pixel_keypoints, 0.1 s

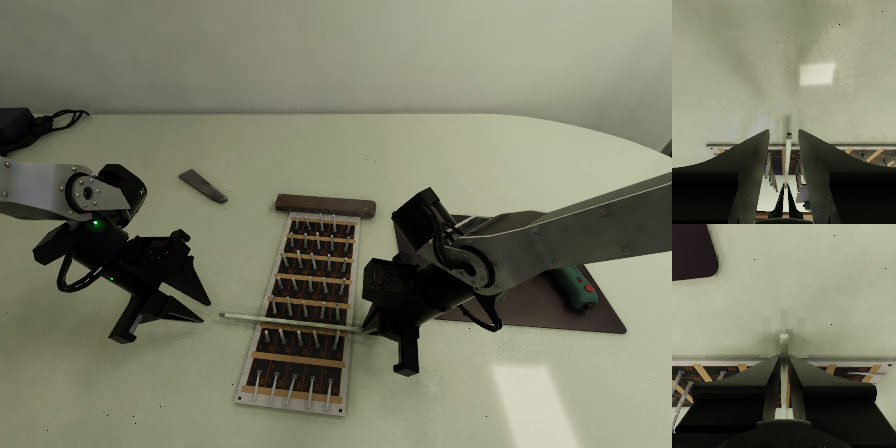R 48 152 479, -50 55 67, -11 72 -68, 6. L -201 126 484, 49 64 59, 11 -72 69, 26. Camera 476, 1 -69 -72

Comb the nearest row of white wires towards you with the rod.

R587614517532652510532672518 L295559500369609497359647503
